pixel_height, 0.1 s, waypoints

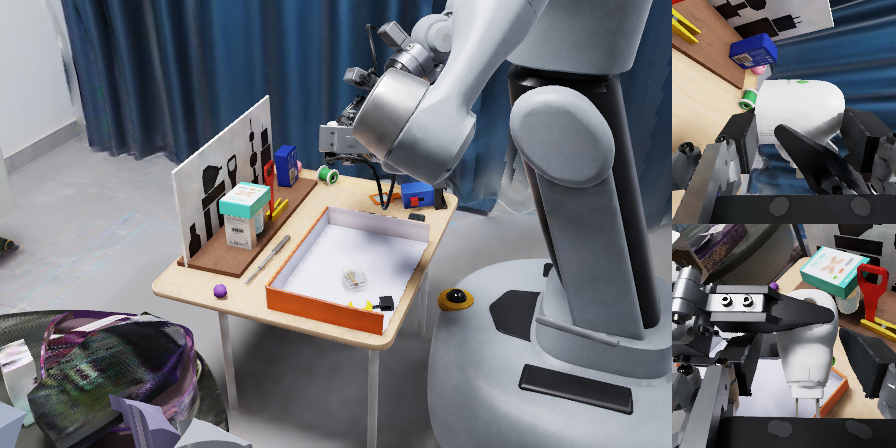R -3 556 1242, -68 52 -52, -39 35 85, 60. L -4 552 1248, -37 34 86, 4 -92 38, 55. Camera 756, -1 51 86, 100 1 0

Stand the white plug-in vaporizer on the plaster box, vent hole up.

R337141197500500500440 L337137203499501500459
